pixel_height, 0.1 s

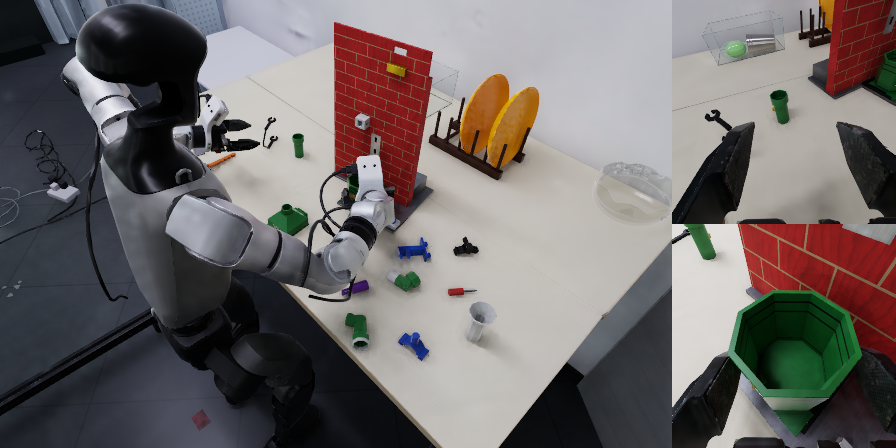R 59 645 732, -10 48 87, 99 -1 12, 74. L -192 563 832, 85 25 46, 44 14 -89, 60. Camera 683, 0 72 70, 100 0 0

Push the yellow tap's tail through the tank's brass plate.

R364193046499500500501 L251134120500500500500
